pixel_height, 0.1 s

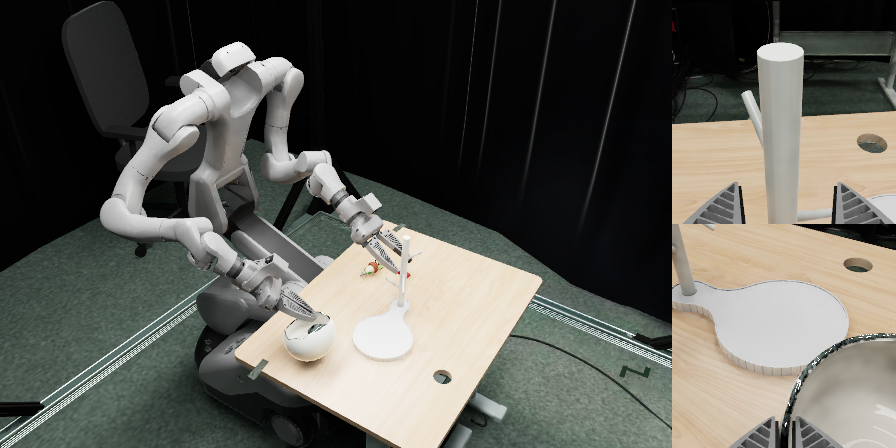R -68 1169 1268, 77 64 -3, -3 0 -100, 8. L 182 1091 1398, 67 49 -56, -64 0 -77, 55. Camera 1257, 0 56 83, 100 0 0

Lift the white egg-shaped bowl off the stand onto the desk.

R309323057501500500492 L405266161500500499501
